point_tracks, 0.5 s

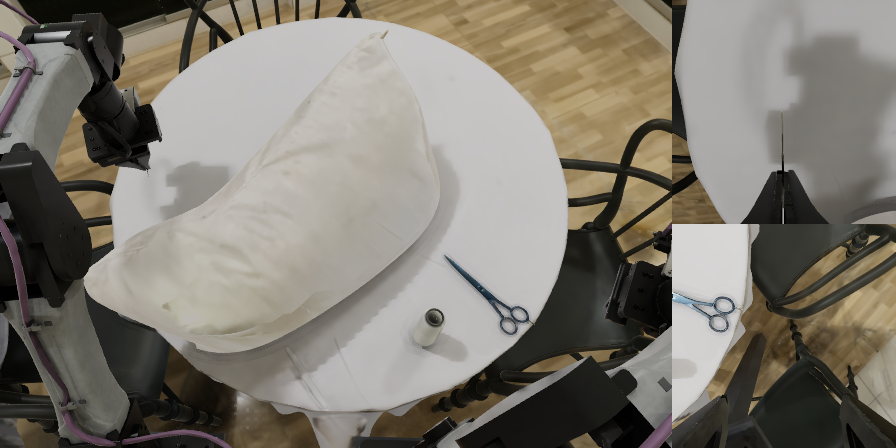R 362 114 583, 7 33 94, 90 38 -20, 57. L -308 -98 777, 2 42 91, 93 -34 13, 0. Camera 771, 0 -45 -89
0: (700.4, 300.6, 0.470)
1: (604.3, 305.2, 0.591)
2: (670.2, 332.4, 0.576)
10: (110.2, 116.3, 0.668)
11: (149.9, 161.1, 0.778)
12: (137.3, 165.2, 0.775)

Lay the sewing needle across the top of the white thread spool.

0: (700.2, 300.5, 0.470)
1: (603.9, 304.9, 0.591)
2: (670.3, 332.3, 0.575)
10: (112.1, 111.8, 0.648)
11: (153.7, 156.8, 0.758)
12: (141.2, 161.0, 0.756)
